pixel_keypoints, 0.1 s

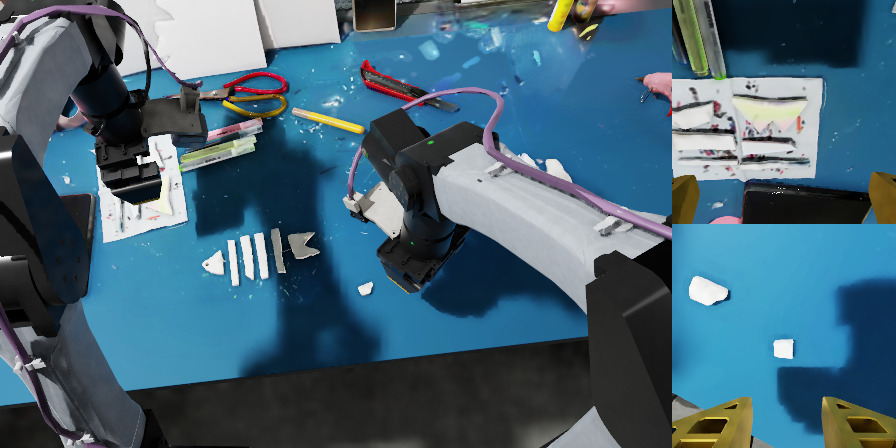R 106 54 696, 4 44 90, 68 -67 30, 30. L -258 -80 723, 3 45 89, 27 86 -44, 82. Camera 719, -3 -44 -90

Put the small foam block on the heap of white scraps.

R589509511566589509592546510 L275327500315461498306366501
